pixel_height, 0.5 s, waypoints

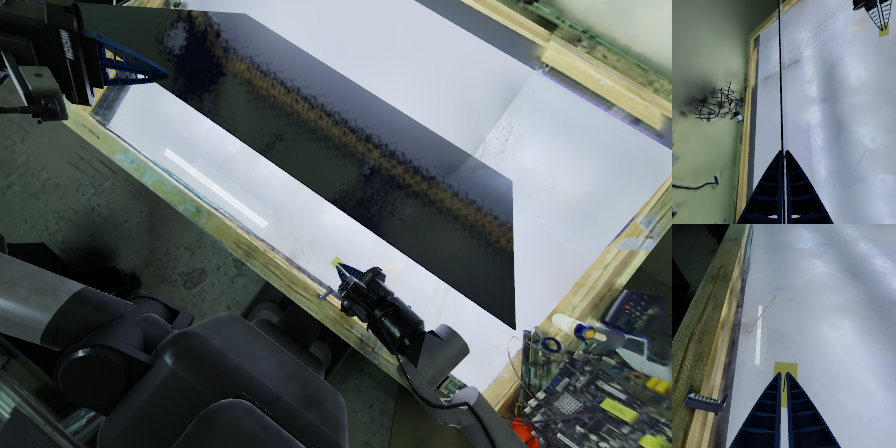R -63 701 -91, -64 58 51, 62 0 79, 5. L -295 379 222, 82 58 2, -44 65 -62, 3. Camera 714, -11 99 2, 99 11 0

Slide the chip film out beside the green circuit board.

R341267010500500500499 L157073335500500500497
